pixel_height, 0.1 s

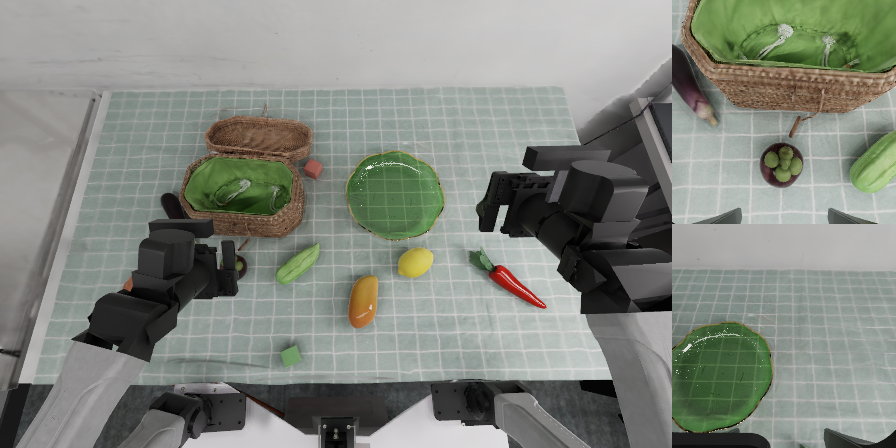R 294 519 207, -1 66 75, 100 -1 2, 74. L -241 628 106, 2 84 54, 100 -2 0, 74. Camera 755, 0 94 33, 100 0 0

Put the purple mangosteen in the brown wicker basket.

L221280101494498502500
